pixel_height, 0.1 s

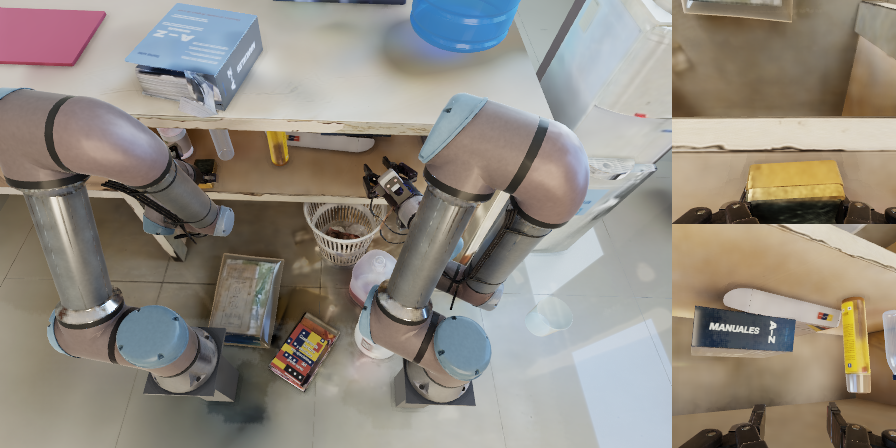R 118 753 655, -42 17 89, -90 0 -43, 52. L -410 959 767, 1 81 58, -100 0 3, 60. Camera 1362, 2 85 53, 100 -2 0

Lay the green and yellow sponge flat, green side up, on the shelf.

R376165609500500500499 L203179404500500500527
